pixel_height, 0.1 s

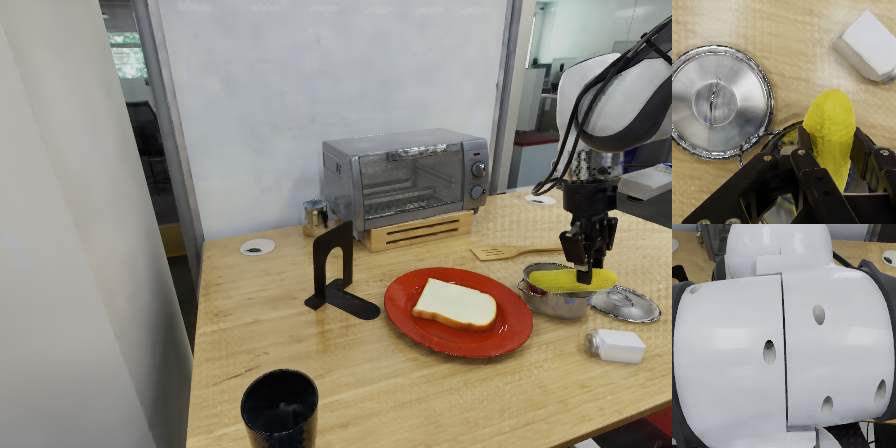R 429 343 520, 13 97 -22, -86 -1 -52, 33. Camera 433, -1 41 91, 100 3 0

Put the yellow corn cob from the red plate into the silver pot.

R590274090500500500472
